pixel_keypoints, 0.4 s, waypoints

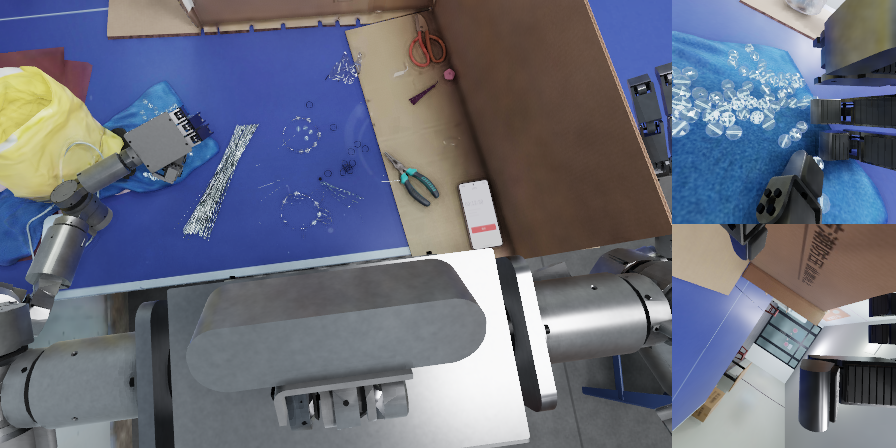R 470 -158 601, -12 -86 49, 3 49 87, 124, tips -60 -28 152, -103 -170 146, -78 -190 142, -5 -90 64. L -366 -211 951, -16 -13 98, 55 -83 -2, 7, tips -57 97 112, -56 112 111, -28 124 114, -11 105 32. Camera 910, 0 -17 -99

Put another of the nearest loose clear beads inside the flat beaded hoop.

R840442500831295501771395500i500500500m500500500 L341366494356364495348381495i500501501m499502501r500500500
